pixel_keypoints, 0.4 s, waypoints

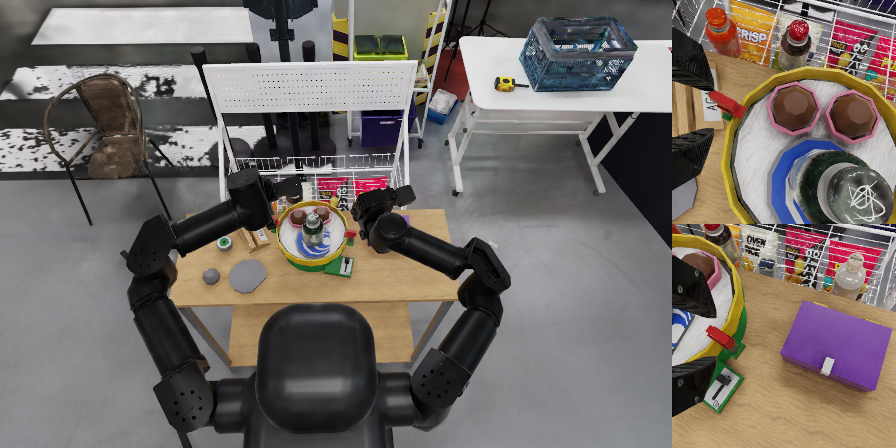R 72 7 1276, -11 27 96, 35 91 -22, 37. L -204 -20 1304, 5 28 96, 28 92 -28, 37. Camera 1361, 1 -55 -84

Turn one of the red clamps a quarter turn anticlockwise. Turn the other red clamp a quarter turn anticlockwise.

R530483509519494505522515504 L428466502436496502434476501
